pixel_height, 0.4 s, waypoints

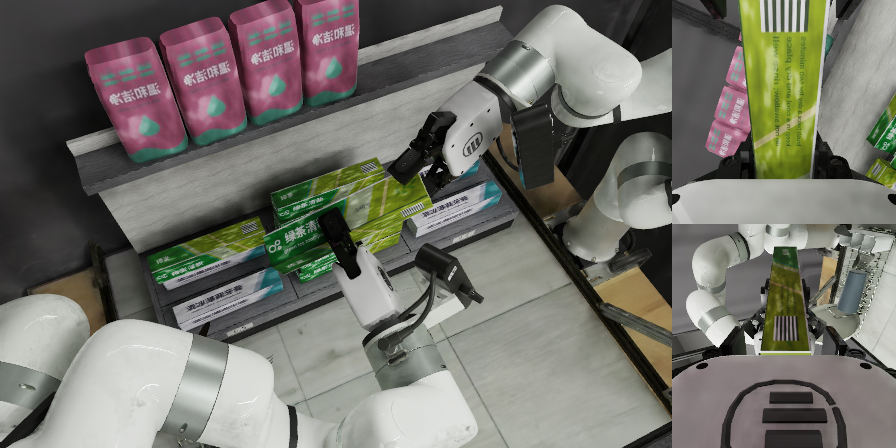R 93 581 402, -70 37 -60, 35 92 16, 73. L 6 623 369, -40 0 92, 36 92 15, 39. Camera 1070, 1 86 51, 100 -1 0

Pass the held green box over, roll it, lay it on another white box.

R429165505500501500508 L337226448500500500487
